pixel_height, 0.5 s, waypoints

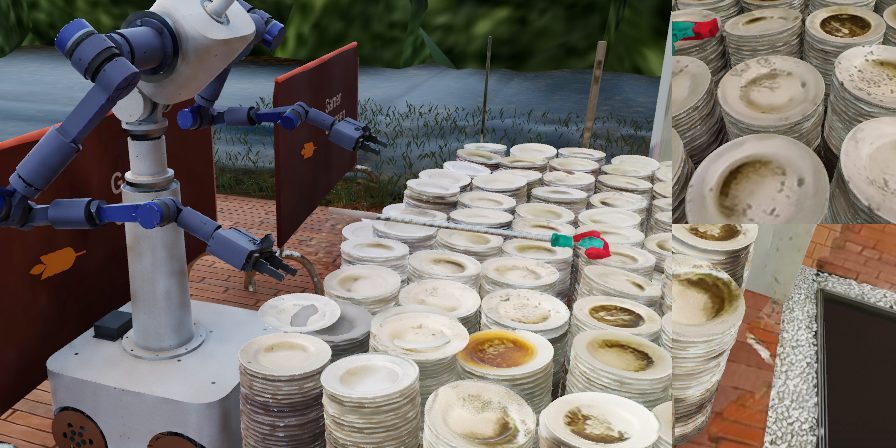R -105 601 1356, 87 37 -33, -23 -30 -93, 82. L 136 553 2204, 88 36 -31, -34 1 -94, 82. Camera 1411, 0 34 94, 100 0 0

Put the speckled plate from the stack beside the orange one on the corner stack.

R295275800513501495500 L380149856
